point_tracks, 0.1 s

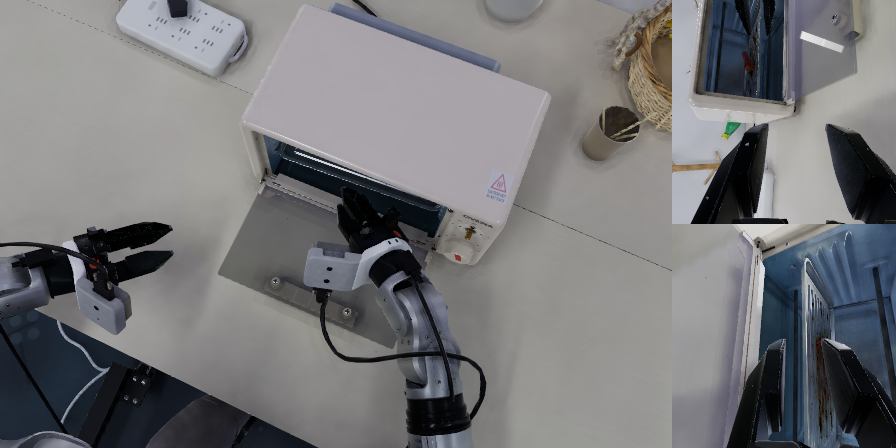R 11 -25 778, -45 -68 58, 16 -70 -70, 25. L -201 22 757, 85 -27 46, -17 67 72, 40. Camera 822, 0 -32 -95
0: (395.8, 276.2, 0.708)
1: (342.2, 216.2, 0.793)
2: (348.8, 189.1, 0.762)
10: (54.9, 274.8, 0.702)
11: (163.4, 259.7, 0.779)
12: (162.4, 225.8, 0.736)

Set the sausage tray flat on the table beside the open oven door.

0: (402.6, 261.0, 0.722)
1: (348.1, 204.0, 0.806)
2: (355.0, 177.4, 0.776)
10: (54.9, 274.7, 0.702)
11: (163.3, 259.5, 0.779)
12: (162.4, 225.9, 0.736)
